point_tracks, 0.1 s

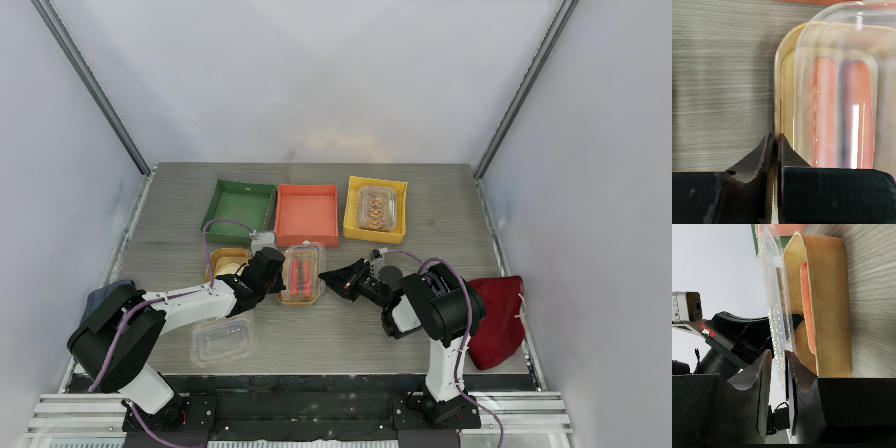R -23 142 947, -79 -39 48, 13 65 75, 9. L -163 146 978, 9 -19 98, 99 -9 -11, 3. Camera 940, 3 -55 -83
0: (364.3, 299.1, 0.889)
1: (326.4, 274.0, 0.936)
2: (328.1, 280.0, 0.958)
10: (264.3, 293.8, 0.861)
11: (281.0, 276.7, 0.977)
12: (273.0, 277.3, 0.980)

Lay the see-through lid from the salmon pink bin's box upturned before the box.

0: (365.2, 296.9, 0.876)
1: (326.7, 272.5, 0.925)
2: (328.1, 277.3, 0.943)
10: (263.8, 295.7, 0.865)
11: (279.6, 279.2, 0.982)
12: (272.6, 279.8, 0.984)
